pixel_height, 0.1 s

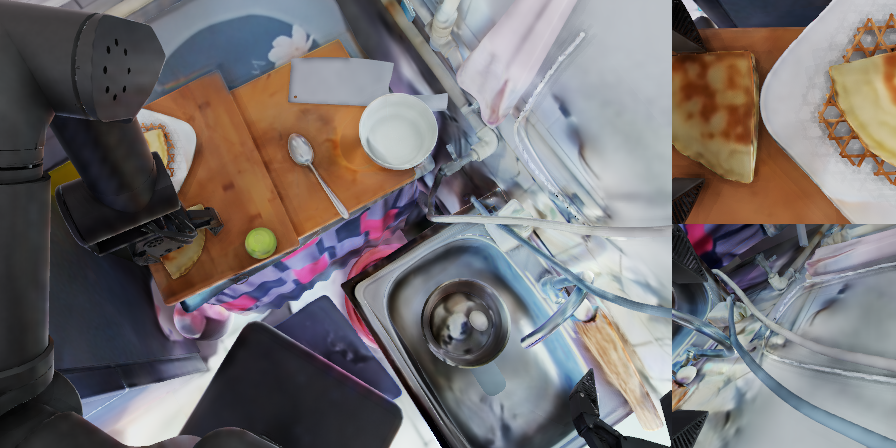R 400 767 -54, 22 59 78, 96 -1 -27, 103. L -268 950 160, -2 100 -2, 89 3 45, 103. Camera 966, 0 98 20, 100 0 0

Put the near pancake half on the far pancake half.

L186244015500500501494
